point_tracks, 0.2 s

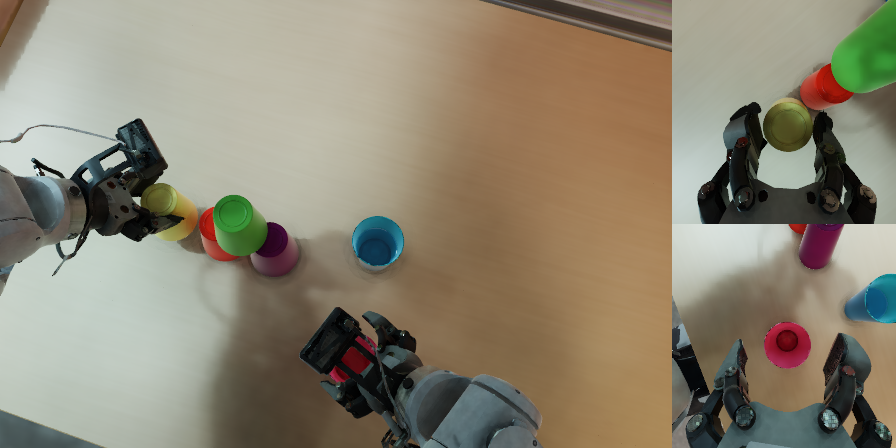R 17 165 794, -51 -15 85, 61 -76 23, 96. L -247 -32 885, 54 -10 84, 54 81 -25, 58. Camera 939, 0 -29 -96
0: (406.0, 388.7, 0.693)
1: (321.4, 390.3, 0.781)
2: (376.1, 317.3, 0.808)
10: (89.8, 207.9, 0.784)
11: (176.1, 223.5, 0.875)
12: (150.3, 179.7, 0.894)

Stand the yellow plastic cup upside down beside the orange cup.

0: (405.8, 388.6, 0.694)
1: (321.3, 390.5, 0.783)
2: (376.4, 317.2, 0.809)
10: (90.4, 208.3, 0.784)
11: (169.8, 212.3, 0.880)
12: (157.4, 191.3, 0.889)
